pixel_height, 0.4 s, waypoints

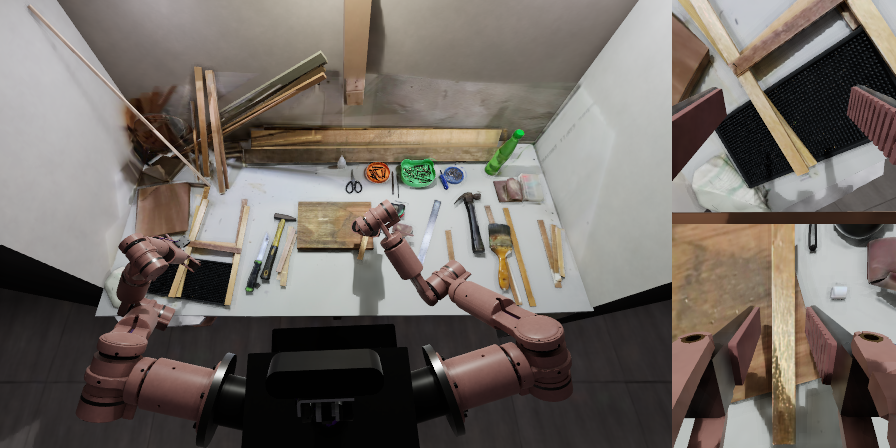R 102 1111 516, 11 91 39, 96 0 -27, 32. L -489 1030 394, -5 96 28, 76 22 -62, 81. Camera 1175, -1 90 44, 100 1 0

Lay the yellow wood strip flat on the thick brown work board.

R366233043500500500499 L189254145500500500500
